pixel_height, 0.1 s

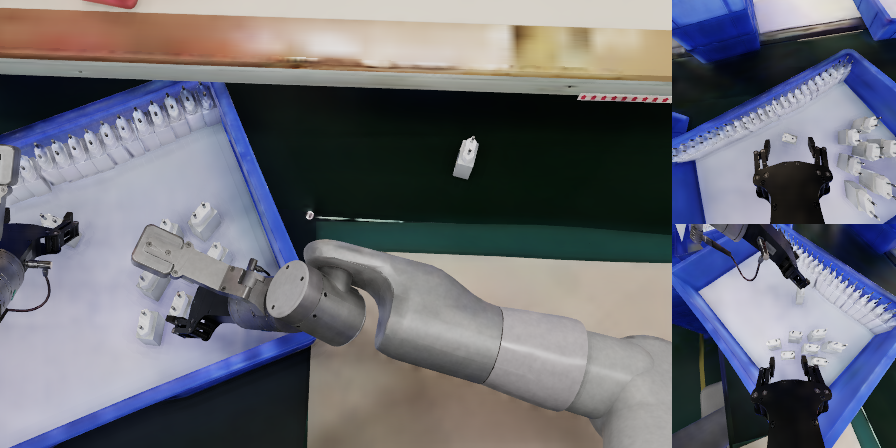R -179 972 228, -64 75 20, 31 1 95, 48. L -372 972 328, -4 74 67, 99 9 -5, 70. Camera 1102, 0 95 32, 100 0 0

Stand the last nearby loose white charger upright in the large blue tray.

R196293131501505500522 L035221129500500500501
